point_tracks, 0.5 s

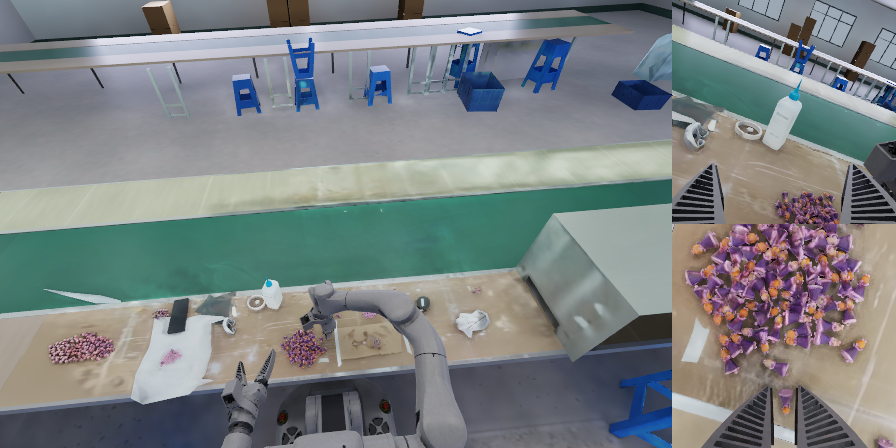R -41 478 1309, 3 70 72, -42 -64 64, 22. L -277 473 1062, -4 -42 91, 91 -39 -14, 119. Camera 1291, -3 -70 -72
0: (324.8, 321.5, 1.223)
1: (328.4, 338.7, 1.296)
2: (324.6, 330.2, 1.322)
10: (249.7, 390.1, 0.953)
11: (274.5, 352.1, 1.052)
12: (240.0, 365.1, 1.071)

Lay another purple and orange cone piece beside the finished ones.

0: (324.6, 321.4, 1.225)
1: (327.2, 336.3, 1.305)
2: (325.4, 332.3, 1.318)
10: (249.7, 390.1, 0.953)
11: (274.6, 352.1, 1.052)
12: (239.9, 365.1, 1.071)
